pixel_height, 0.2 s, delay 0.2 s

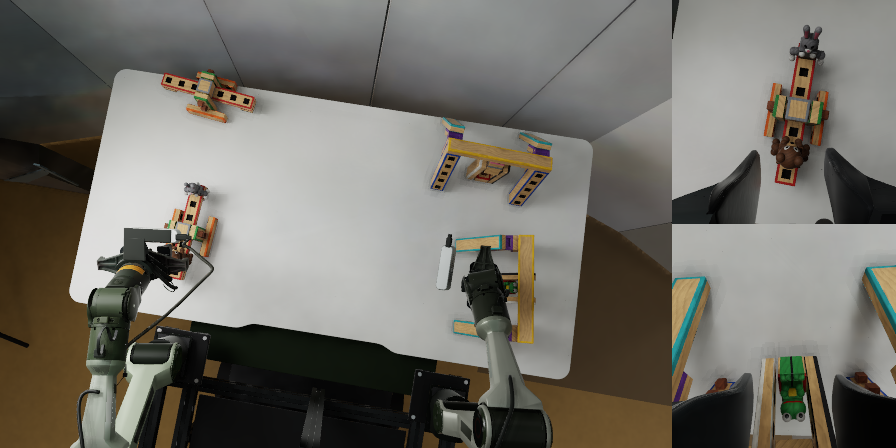R 312 1166 -4, 24 97 1, 10 -4 99, 43. L -356 1068 71, -2 89 46, 100 3 -2, 41. Camera 1295, 0 99 11, 100 0 0

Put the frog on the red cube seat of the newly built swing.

R482291156514537507501 L156248227500500500501
